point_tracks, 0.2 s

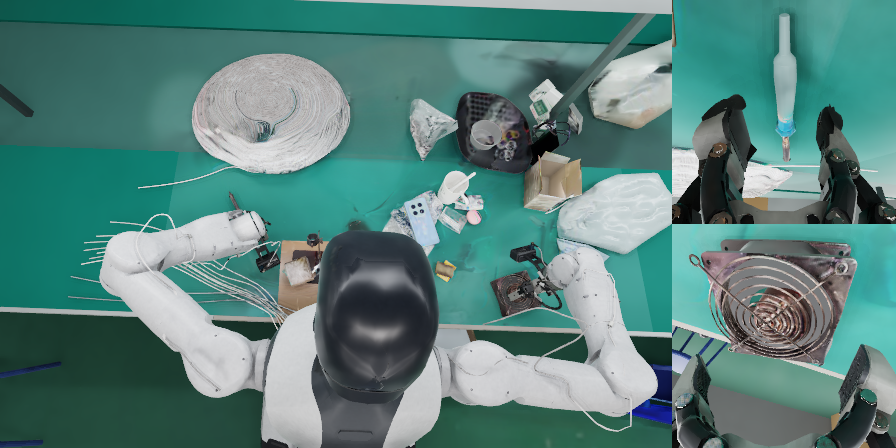R 587 213 1262, -13 42 90, 95 -22 24, 119. L -274 45 1338, -10 12 99, -88 45 -15, 57. Camera 1330, 1 -31 -95
0: (549.4, 281.5, 1.154)
1: (507.1, 299.0, 1.245)
2: (544.4, 287.4, 1.279)
10: (248.3, 234.1, 1.219)
11: (241.5, 243.0, 1.332)
12: (262.9, 232.2, 1.343)

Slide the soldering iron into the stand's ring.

0: (549.4, 281.5, 1.154)
1: (507.0, 299.0, 1.244)
2: (544.6, 287.4, 1.278)
10: (248.3, 234.8, 1.235)
11: (241.3, 243.5, 1.347)
12: (262.3, 233.1, 1.359)
